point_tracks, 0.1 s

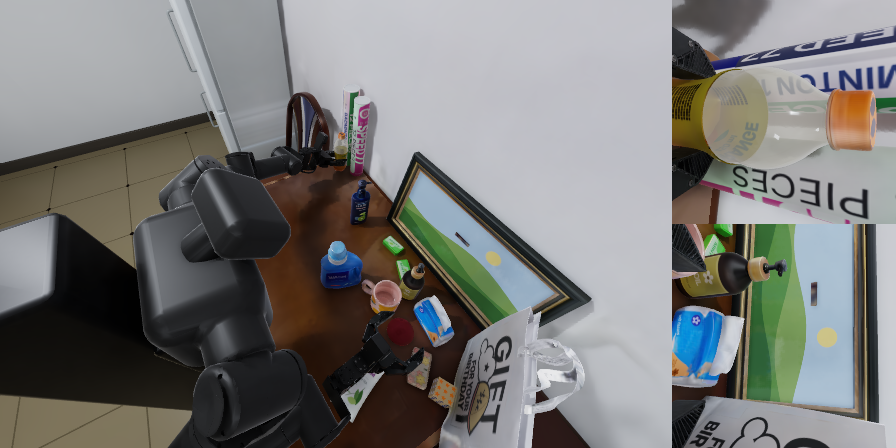R 210 292 730, 78 -28 56, 58 66 -48, 108. L 29 -334 1337, 72 -19 67, 60 64 -47, 60. Camera 949, 0 -60 -80
0: (382.3, 353.5, 0.663)
1: (396.2, 310.7, 0.761)
2: (429.3, 350.2, 0.699)
10: (323.9, 158.6, 1.257)
11: (346.7, 162.3, 1.318)
12: (337.0, 154.0, 1.356)

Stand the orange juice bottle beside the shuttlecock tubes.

0: (382.3, 353.5, 0.663)
1: (396.2, 310.7, 0.761)
2: (429.3, 350.3, 0.699)
10: (325.8, 158.9, 1.261)
11: (346.0, 160.3, 1.331)
12: (341.1, 156.2, 1.350)
